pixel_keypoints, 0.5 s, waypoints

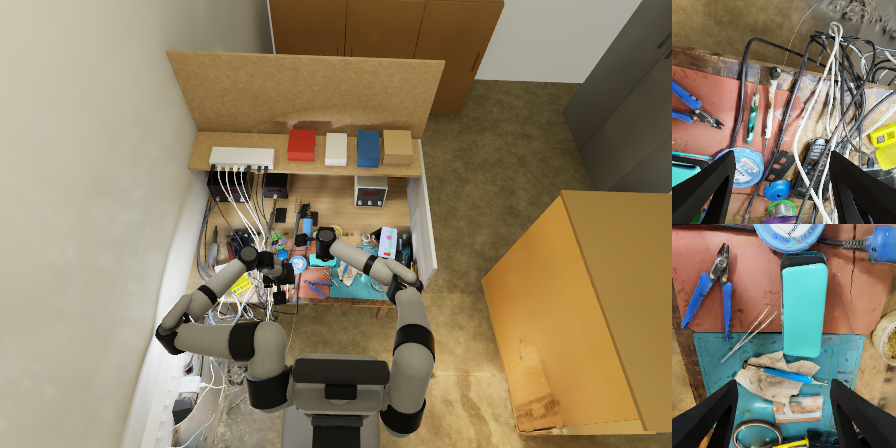R -39 107 1366, -5 50 86, 4 -86 51, 59. L -197 212 1306, -2 52 85, -99 13 -9, 60. Camera 1369, 3 -51 -86

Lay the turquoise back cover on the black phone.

R492520500491559498492527502 L441568500433591500457586500
